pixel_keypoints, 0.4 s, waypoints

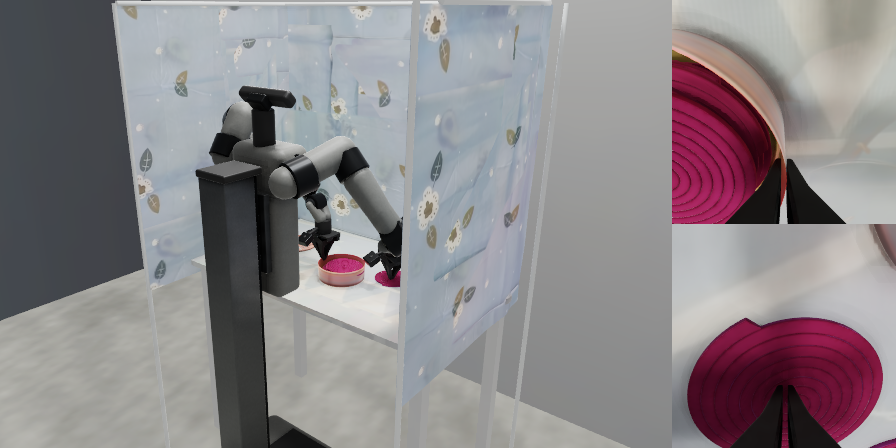R 184 173 1962, -5 87 48, -50 -44 75, 3. L -42 111 2012, 1 94 34, -76 -21 61, 3. Camera 852, 0 -94 -34

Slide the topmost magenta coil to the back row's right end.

R551545480549597477544590481 L488499499486548498489550501
